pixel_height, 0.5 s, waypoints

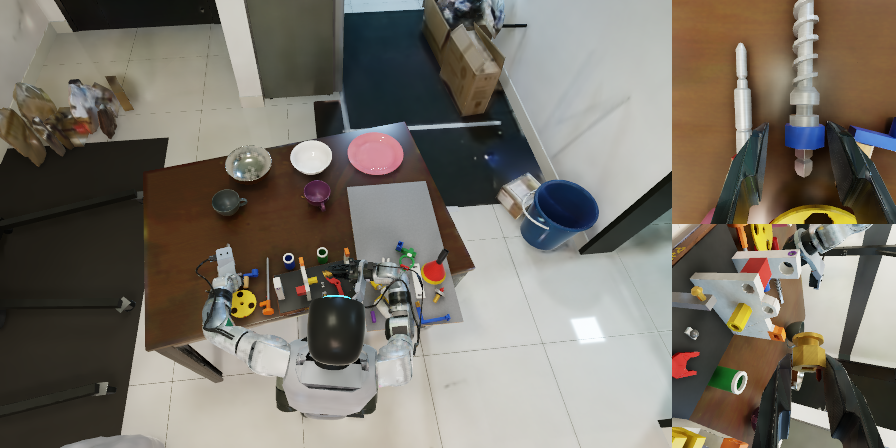R -11 1063 470, -95 29 15, -27 -95 13, 23. L -341 1224 514, -16 87 47, 96 3 27, 43. Camera 1235, 0 86 51, 100 0 0

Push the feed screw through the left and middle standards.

R331272172500500500488 L234281013501500499501
